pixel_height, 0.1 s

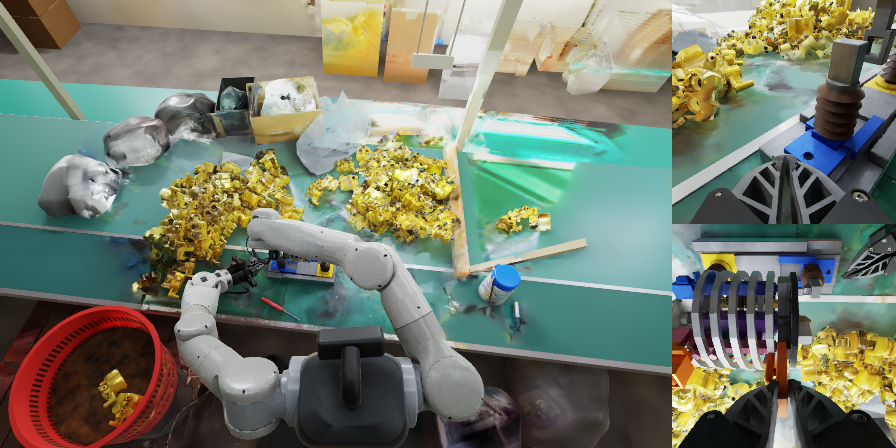R -171 1018 630, 9 87 48, -99 3 12, 8. L -287 1260 639, 71 40 58, 63 0 -77, 0. Camera 1310, -1 84 54, 100 1 0

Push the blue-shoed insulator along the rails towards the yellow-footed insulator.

R287232292500500500492 L264263050
